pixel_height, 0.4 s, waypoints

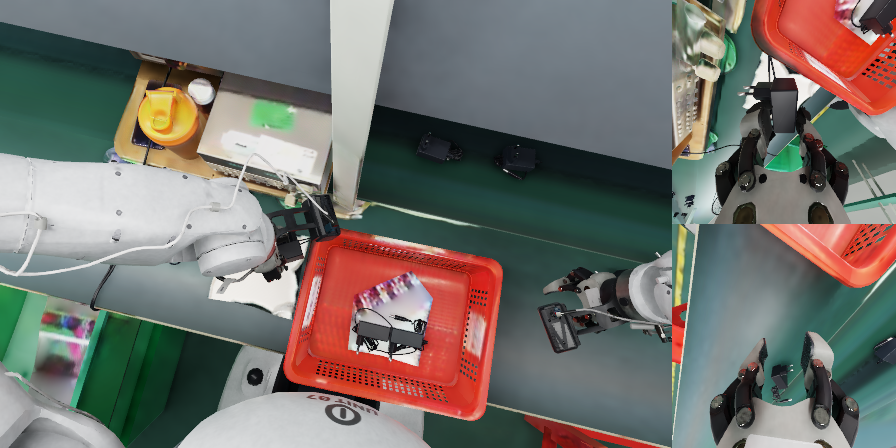R 391 775 1, -27 96 -8, -30 -1 95, 48. L -101 740 81, 12 99 -2, 30 -6 -95, 30. Camera 897, 0 98 18, 100 0 0

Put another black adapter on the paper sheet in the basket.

R615286095504473490501 L351277154504535499476
